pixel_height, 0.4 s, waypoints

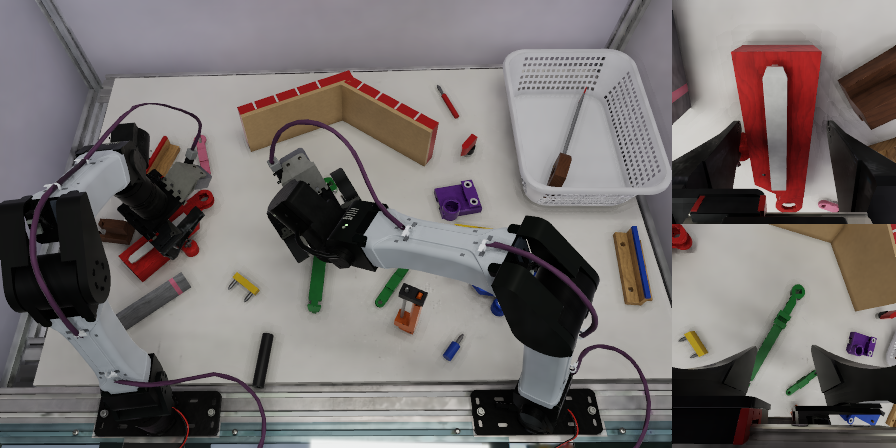R -45 821 474, -17 65 74, 87 -25 42, 88. L -358 902 493, 12 98 13, -73 0 69, 87. Camera 929, -3 87 50, 100 3 0

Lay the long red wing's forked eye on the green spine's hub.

R325222108 L161243019498500501501
